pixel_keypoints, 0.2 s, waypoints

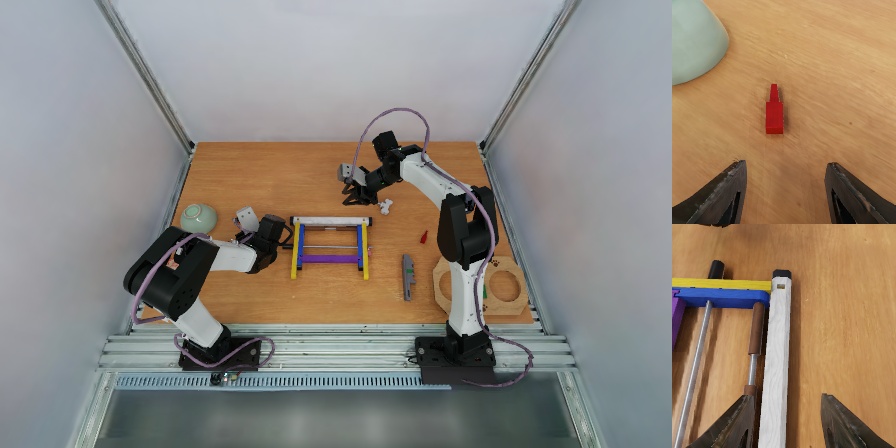R 31 -80 888, -73 36 58, -3 -87 50, 36. L -269 18 931, -47 -33 82, 83 -49 27, 44. Camera 858, 0 -51 -86

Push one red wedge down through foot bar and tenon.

R543434502511471505510452501 L424532507422501503403517501
